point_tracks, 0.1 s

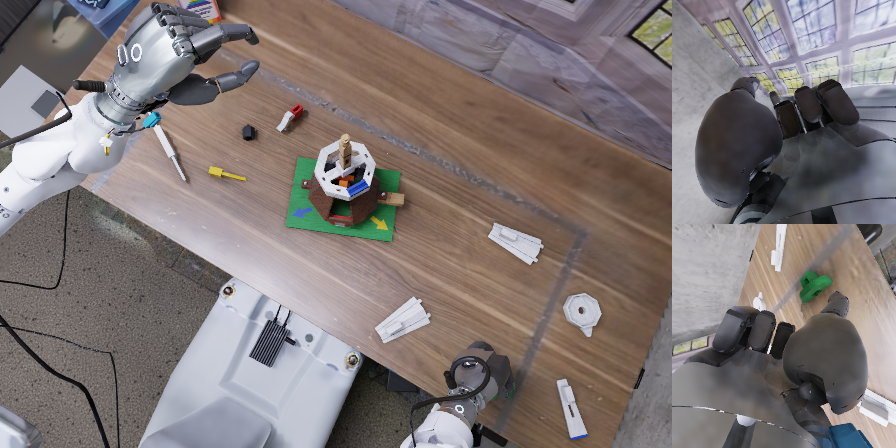R 293 301 828, 57 47 68, -47 86 -20, 76, tips -47 -124 239, -46 -216 240, -13 -152 139, 9 -147 136, 26 -157 126. L -108 -222 553, 90 -29 33, 12 -57 -82, 23, tips -34 143 237, -34 174 236, -12 143 142, 9 141 144, 23 151 131. Camera 956, 0 -23 -97
0: (464.5, 363.7, 0.747)
1: (496.6, 355.9, 0.838)
2: (477.0, 402.3, 0.819)
3: (-0.047, -0.124, 0.239)
4: (-0.046, -0.216, 0.240)
5: (-0.013, -0.152, 0.139)
6: (0.009, -0.147, 0.136)
7: (0.026, -0.157, 0.126)
10: (157.0, 68.4, 0.513)
11: (252.3, 37.6, 0.536)
12: (253.6, 67.5, 0.571)
13: (-0.034, 0.143, 0.237)
14: (-0.034, 0.174, 0.236)
15: (-0.012, 0.143, 0.142)
16: (0.009, 0.141, 0.144)
17: (0.023, 0.151, 0.131)

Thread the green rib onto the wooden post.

0: (464.6, 364.0, 0.749)
1: (497.0, 355.8, 0.840)
2: (476.9, 403.3, 0.820)
4: (-0.046, -0.215, 0.240)
10: (157.2, 68.4, 0.514)
11: (252.5, 37.9, 0.536)
12: (253.7, 67.3, 0.571)
13: (-0.035, 0.142, 0.237)
14: (-0.034, 0.173, 0.236)
